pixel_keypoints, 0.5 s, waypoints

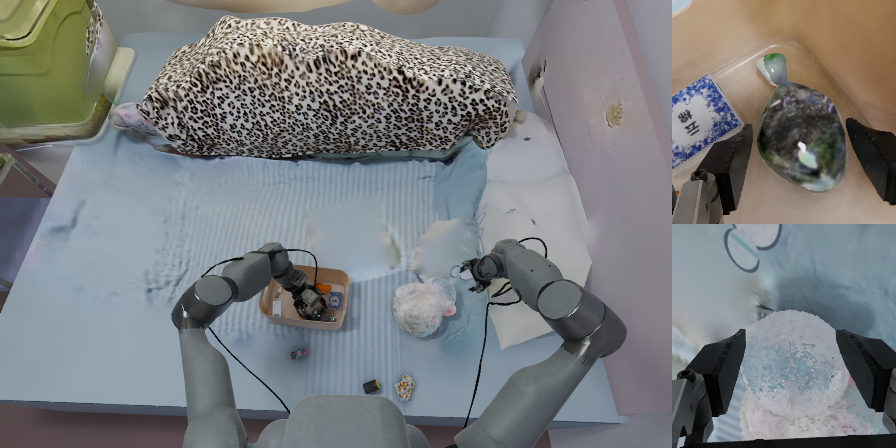R 428 186 1343, -11 35 93, 37 88 -29, 61. L -57 314 1414, 45 70 56, -60 70 -38, 59. Camera 1413, 0 -48 -88

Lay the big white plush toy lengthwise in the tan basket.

R645571500624569499633599501 L459588447472634451484600459
